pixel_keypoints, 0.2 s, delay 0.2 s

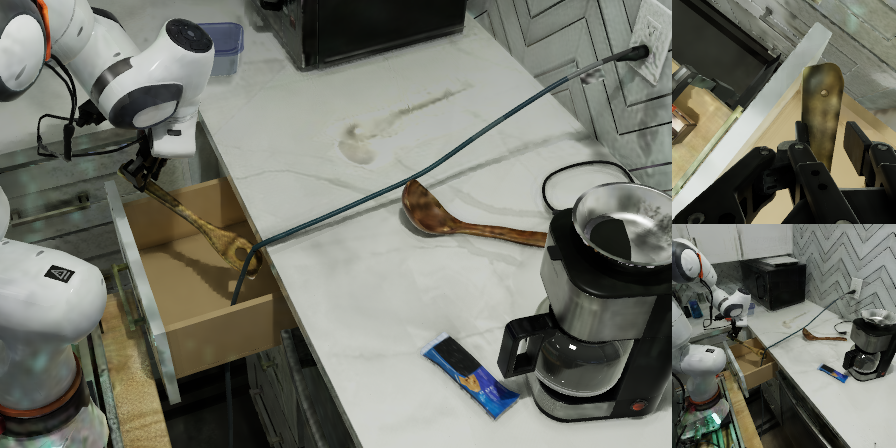R -321 -76 1417, -35 54 77, 49 -59 64, 32. Camera 940, 0 -71 -70

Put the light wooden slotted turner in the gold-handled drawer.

R343411528328483532334471518
